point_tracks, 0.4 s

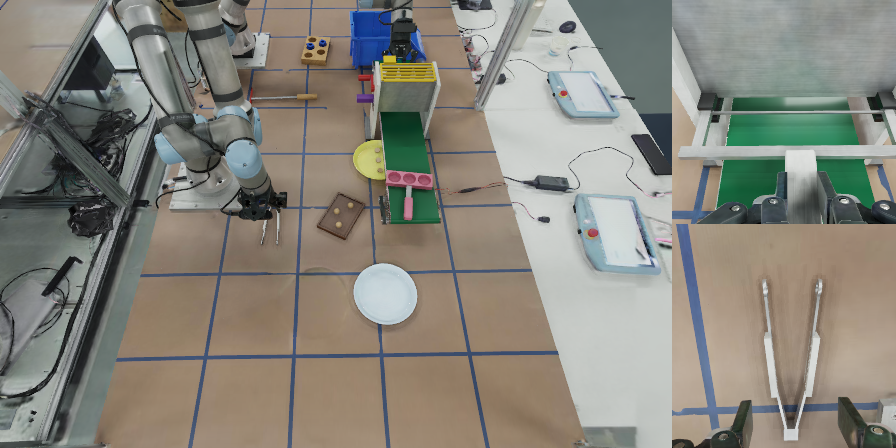R -207 -46 1073, 1 34 94, -100 -1 1, 62. L 235 -554 1314, -1 97 25, -100 -1 1, 24. Camera 998, -1 -50 -87
0: (260.2, 192.3, 0.960)
1: (281.7, 209.2, 1.072)
2: (255.1, 209.0, 1.073)
10: (400.4, 41.2, 1.284)
11: (392.8, 76.2, 1.314)
12: (404.6, 76.3, 1.314)

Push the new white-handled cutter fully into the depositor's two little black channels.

0: (260.2, 192.3, 0.960)
1: (281.8, 209.2, 1.072)
2: (255.1, 209.0, 1.073)
10: (400.8, 43.9, 1.276)
11: (396.3, 79.2, 1.306)
12: (401.8, 79.2, 1.306)
